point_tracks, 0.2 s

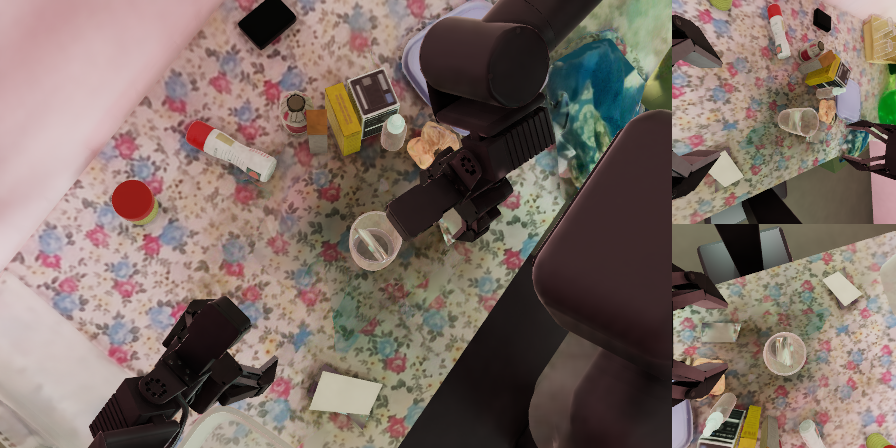R 141 -19 1064, -16 31 94, -57 -80 16, 64. L -111 134 1012, 43 -28 86, 72 69 -13, 89. Camera 1199, 0 -20 -98
0: (477.4, 175.0, 0.951)
1: (466.8, 235.3, 1.057)
2: (427.7, 182.8, 1.070)
10: (186.8, 377.4, 0.909)
11: (276.1, 366.3, 1.005)
12: (212.8, 302.9, 1.020)

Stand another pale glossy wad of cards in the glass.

0: (471.5, 187.3, 0.983)
1: (467.3, 239.3, 1.093)
2: (429.9, 188.9, 1.105)
10: (186.8, 377.4, 0.909)
11: (276.3, 366.5, 1.005)
12: (212.6, 302.6, 1.019)
